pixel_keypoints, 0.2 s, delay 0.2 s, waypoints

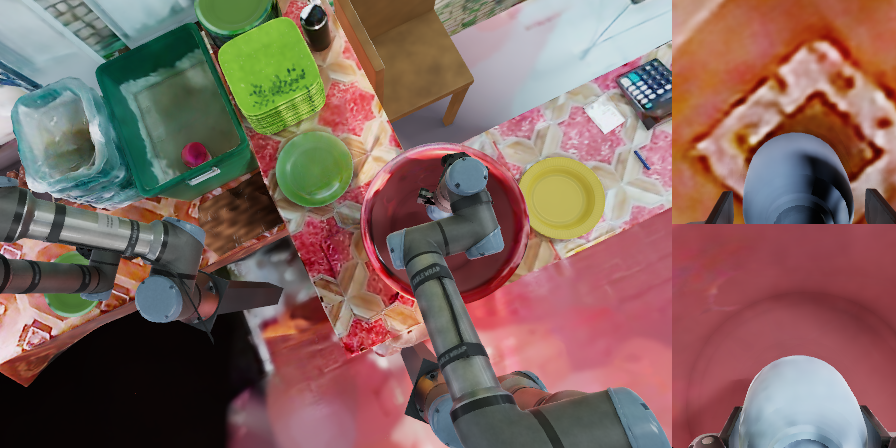R 284 -44 1077, 10 16 98, 95 27 -14, 75. L -718 63 1432, 10 16 98, -46 -87 19, 87. Camera 1382, -10 -15 -98

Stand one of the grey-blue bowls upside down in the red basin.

R607472580590481568609489574 L282522512297506512309549511
